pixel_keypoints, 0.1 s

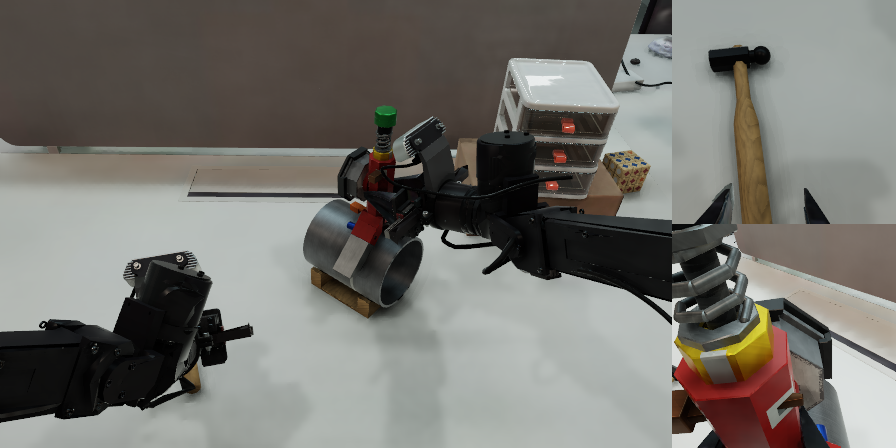R 59 -43 727, -75 -20 64, 64 -47 61, 32. L -181 137 673, -9 4 100, 98 -16 9, 35. Camera 606, 0 -77 -63

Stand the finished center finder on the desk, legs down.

R624462479538445495548434468 L312661465379609461331610477
